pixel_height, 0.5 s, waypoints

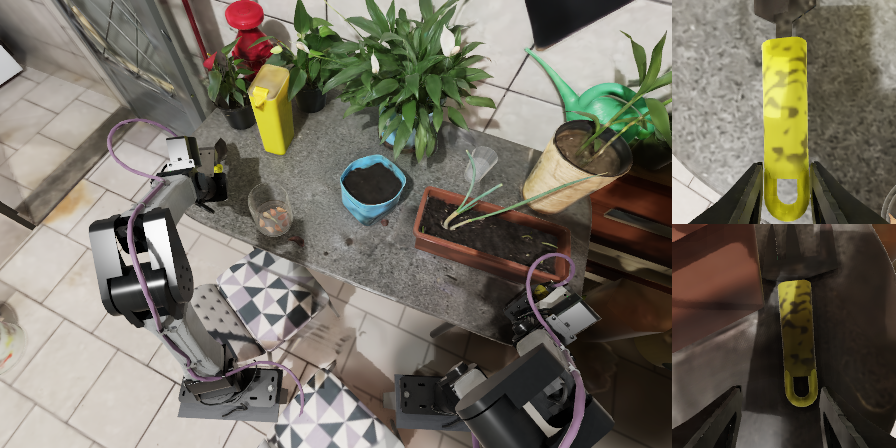R 458 782 186, 41 77 48, 68 10 -73, 45. L -307 742 485, -6 85 52, 99 0 11, 26. Camera 832, 1 89 46, 100 -1 0

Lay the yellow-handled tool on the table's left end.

R530311046499501498500 L211187046506474501485
